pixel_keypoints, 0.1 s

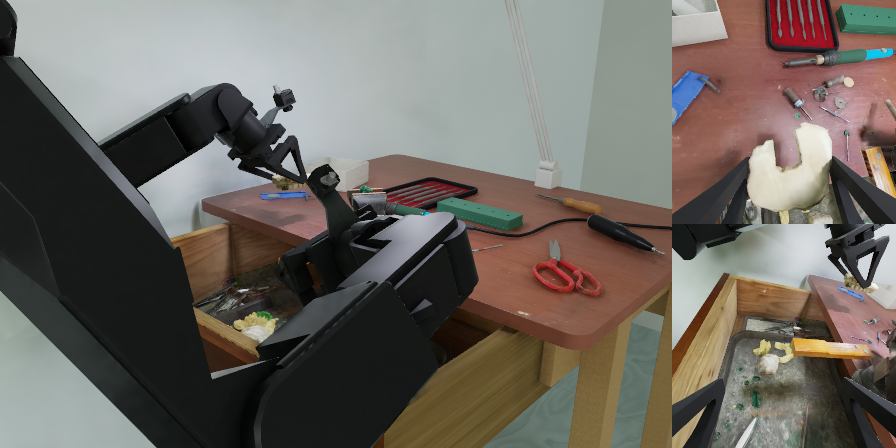R -30 39 801, -57 7 82, 72 -43 54, 94. L -78 -79 1065, 60 61 52, 62 7 -78, 63. Camera 352, 0 -95 -33

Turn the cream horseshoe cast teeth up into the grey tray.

R527534519428541510498468503 L384358471452422465440432439
